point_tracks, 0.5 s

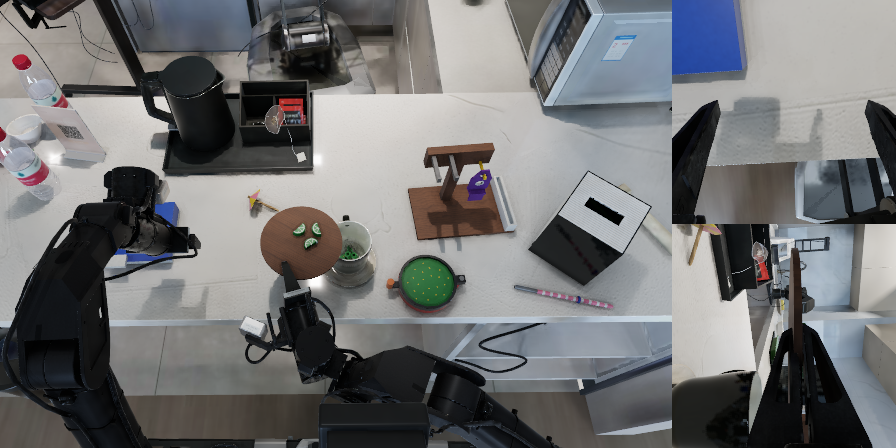R -87 80 838, -31 -83 46, 6 -50 -87, 4. L -307 38 891, 4 17 99, 100 -1 -4, 86. Camera 918, 0 -48 -88
0: (305.6, 333.2, 0.784)
1: (286.8, 272.2, 0.849)
2: (286.4, 266.6, 0.828)
10: (144.4, 235.4, 0.773)
11: (200.2, 244.3, 0.889)
12: (144.8, 244.6, 0.893)

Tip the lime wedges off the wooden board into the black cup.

0: (307.7, 331.4, 0.789)
1: (288.0, 270.5, 0.851)
2: (289.2, 265.5, 0.835)
10: (144.3, 235.4, 0.772)
11: (200.0, 244.2, 0.888)
12: (144.8, 244.6, 0.893)
